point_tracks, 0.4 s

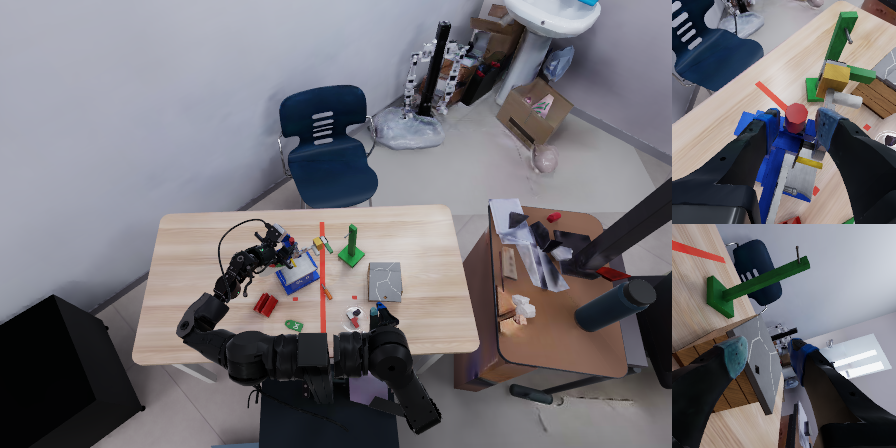R 129 265 1245, -27 -85 46, 36 -53 -77, 32. L -140 55 1228, 61 -29 74, 71 61 -34, 28. Camera 1368, 0 -50 -87
0: (388.3, 342.7, 1.190)
1: (372.4, 309.0, 1.265)
2: (379.5, 303.0, 1.225)
10: (263.9, 254.3, 1.139)
11: (297.1, 245.9, 1.220)
12: (286.9, 236.4, 1.236)

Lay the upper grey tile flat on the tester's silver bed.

0: (403.7, 343.3, 1.225)
1: (391.8, 309.9, 1.307)
2: (393.9, 304.9, 1.261)
